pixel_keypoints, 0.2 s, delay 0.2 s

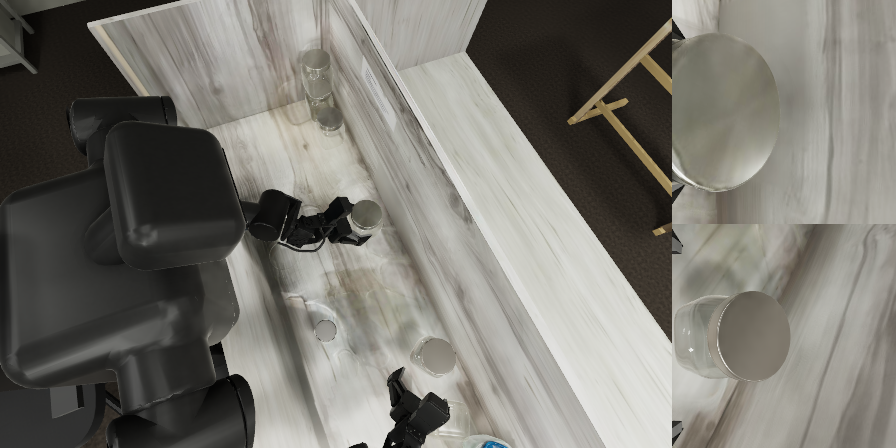R 211 380 808, 46 -34 82, 80 56 -22, 107. L 81 -5 985, 81 -11 58, 37 87 -34, 87. Camera 1009, 0 -36 -93

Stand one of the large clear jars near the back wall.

R573795500 L494507514531514520522486506
